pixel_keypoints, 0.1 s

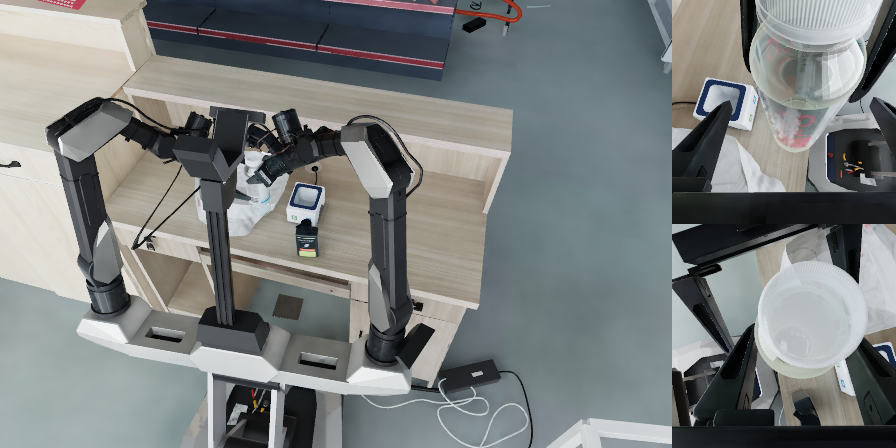R -197 -128 1162, -69 16 71, 43 -69 58, 57. L -220 -111 1189, 87 38 33, -9 77 -64, 106. Camera 1112, 0 -64 -77

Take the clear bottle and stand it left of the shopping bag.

R451405500417430510425416490 L373409502412465503422413503
